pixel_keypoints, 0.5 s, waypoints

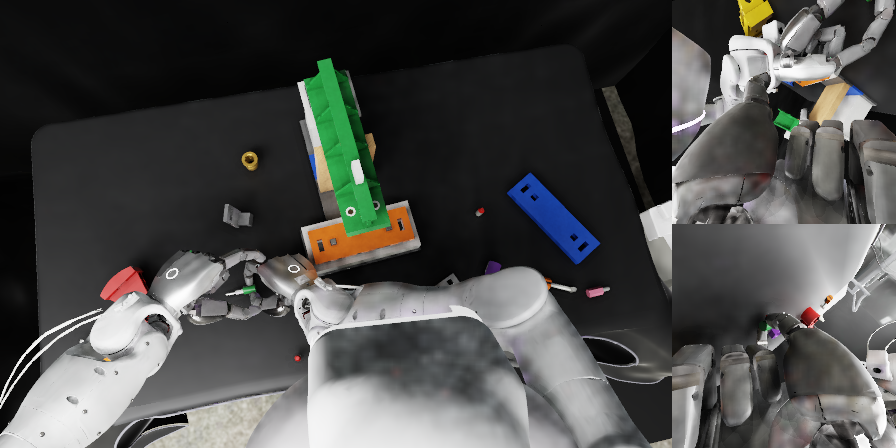R -167 129 1087, -59 31 74, 14 95 -28, 8, tips -37 -89 190, -39 -108 194, -22 -78 94, -2 -80 88, 17 -86 79. L -140 103 938, 66 15 74, 5 -99 15, 72, tips -61 56 192, -62 143 193, -27 82 91, -7 83 86, 12 89 76. Camera 1101, 0 -23 -97

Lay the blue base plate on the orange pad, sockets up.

R445576502415589502415606503t500500500i500500500 L358583500420548501416634500t500501500i500499500
